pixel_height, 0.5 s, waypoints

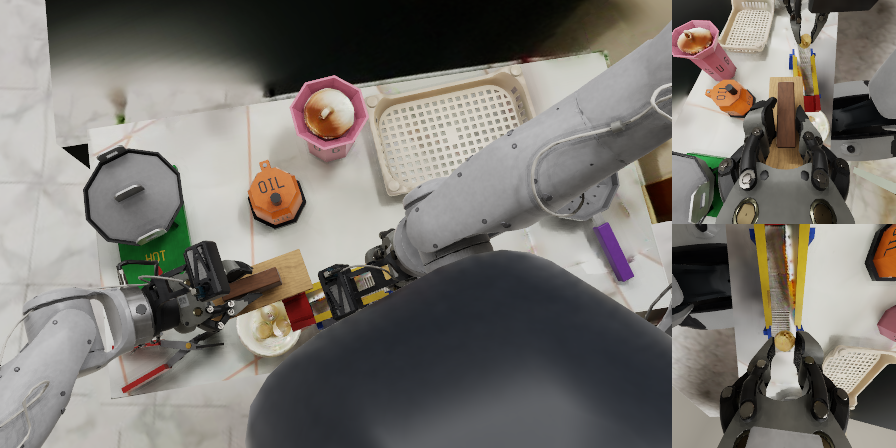R 74 901 122, -20 98 -7, -35 0 94, 26. L -123 859 97, 81 50 31, 35 1 -94, 24. Camera 1011, 0 98 21, 100 0 0

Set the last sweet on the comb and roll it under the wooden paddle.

R384275086500500500490 L248285152499500499476
